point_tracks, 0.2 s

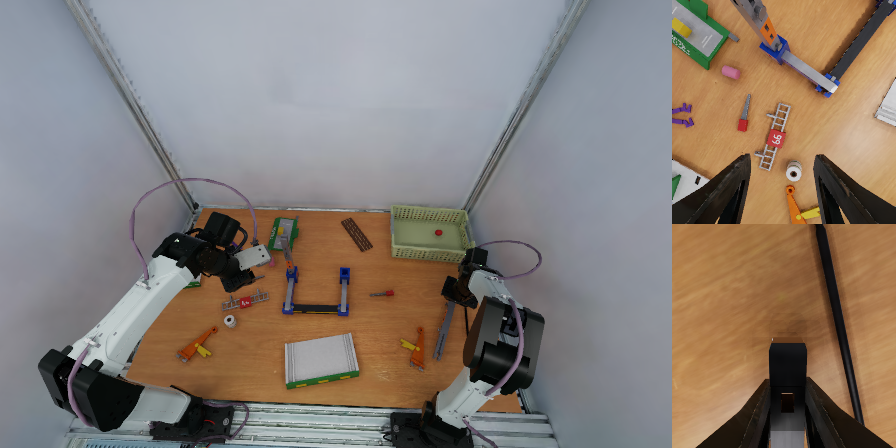R 384 242 910, 10 45 89, 88 37 -29, 20. L -240 138 755, 19 36 91, 52 75 -41, 44. Camera 895, 0 -63 -77
0: (464.7, 289.1, 0.804)
1: (447.3, 295.4, 0.916)
2: (459.6, 300.9, 0.904)
10: (222.2, 264.8, 0.646)
11: (252.0, 284.8, 0.742)
12: (242.8, 265.5, 0.768)

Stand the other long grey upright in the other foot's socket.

0: (458.7, 281.4, 0.788)
1: (439.4, 290.0, 0.897)
2: (445.5, 292.5, 0.894)
10: (253.3, 268.8, 0.636)
11: (273.7, 292.1, 0.731)
12: (273.4, 268.5, 0.757)
